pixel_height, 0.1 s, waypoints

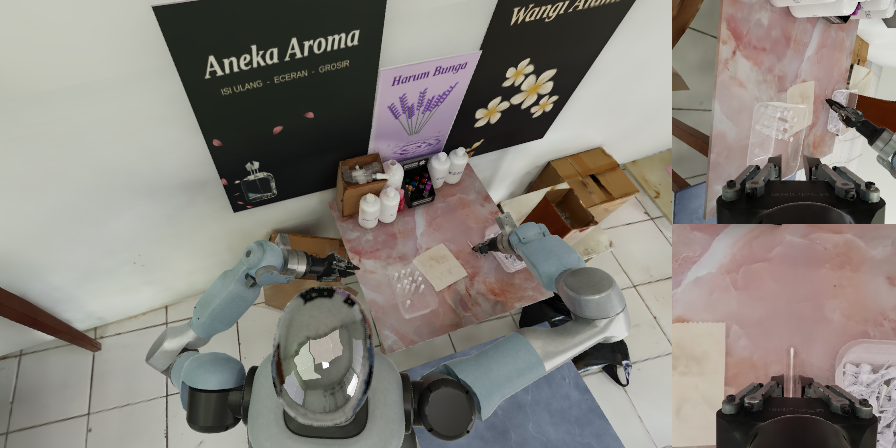R 474 1230 618, -18 91 37, 90 0 43, 16. L 41 1052 456, 79 60 15, 53 -78 32, 24. Camera 1249, -1 86 50, 100 1 0

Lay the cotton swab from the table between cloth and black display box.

R475248009500500500499 L354271197501500500501
